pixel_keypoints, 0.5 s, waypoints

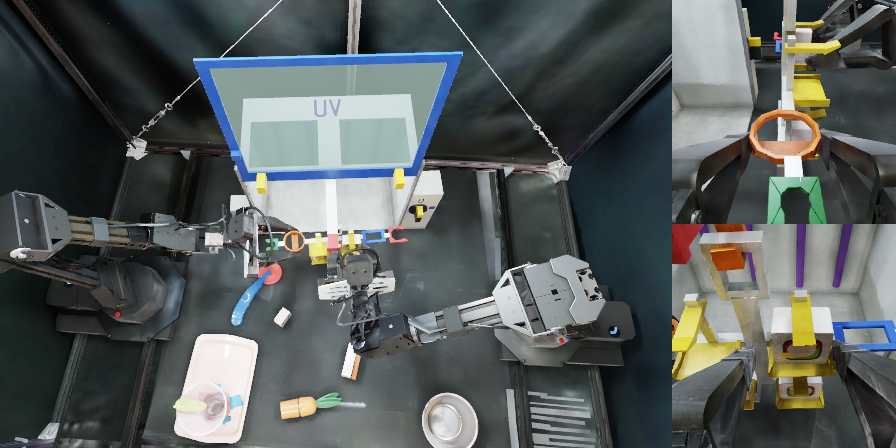R 28 52 865, -11 -76 65, 99 -10 5, 51. L -91 40 896, 96 3 28, 7 93 -36, 45. Camera 1000, 1 -39 -92

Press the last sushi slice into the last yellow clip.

R523653491490583487528570492 L404524499459532507459520489
